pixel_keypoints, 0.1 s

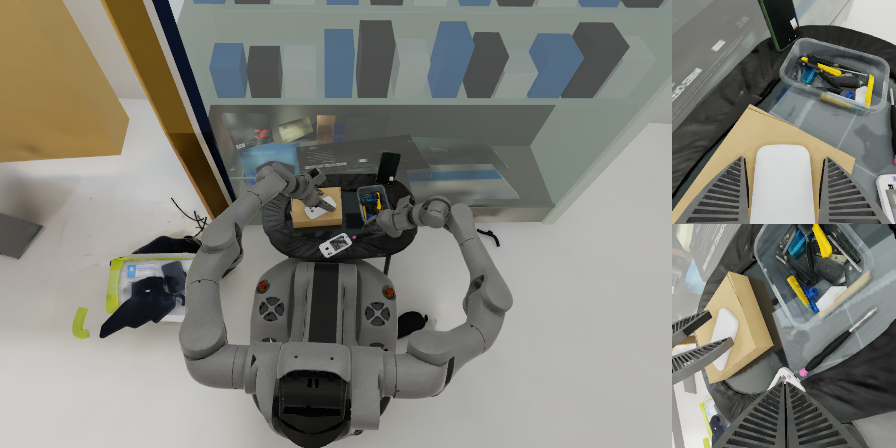R 109 14 1439, -59 16 79, 68 63 38, 0. L -37 -90 1531, 47 18 86, 53 73 -44, 79. Camera 1326, 2 -53 -85

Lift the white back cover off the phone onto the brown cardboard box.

R551498500 L470449477494475476480446480
